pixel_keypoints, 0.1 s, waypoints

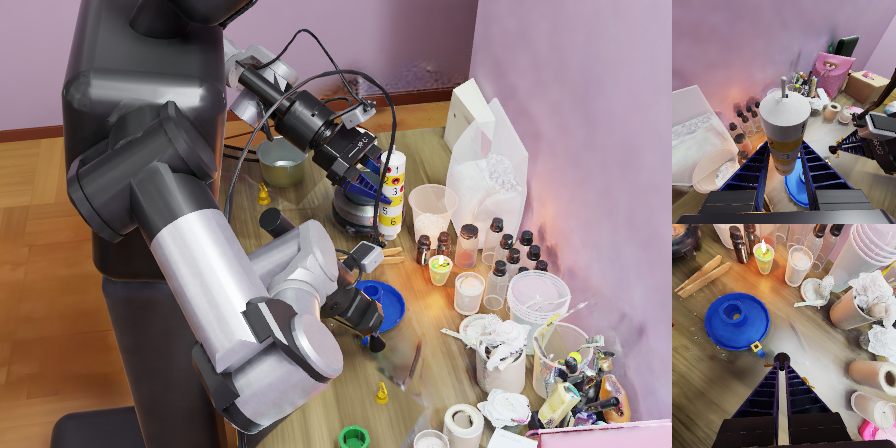R 60 175 1330, 46 39 80, 75 30 -58, 10. L 96 -52 1358, 79 60 -13, -53 56 -64, 40. Camera 1110, 0 -74 -67

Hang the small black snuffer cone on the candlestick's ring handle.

R521597505539633505548641511 L501391500554458510559449491
